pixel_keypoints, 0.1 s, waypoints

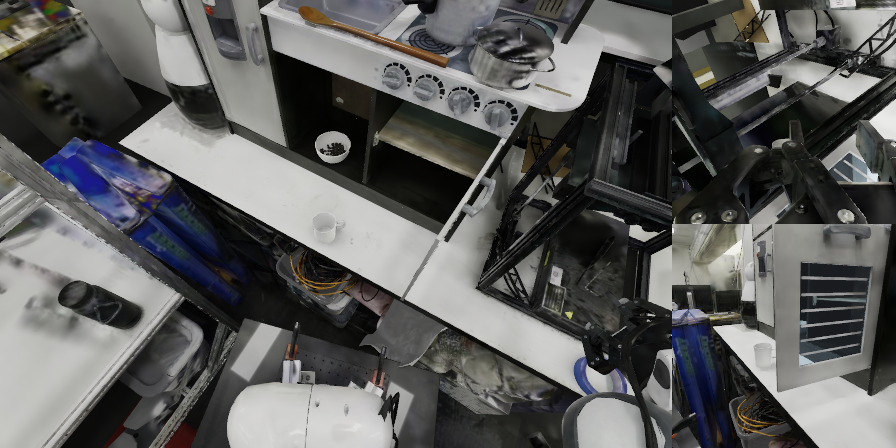R 461 145 535, 19 -41 89, -49 75 45, 44. Camera 857, 0 -51 -86

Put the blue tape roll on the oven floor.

R834739494801638500762665496
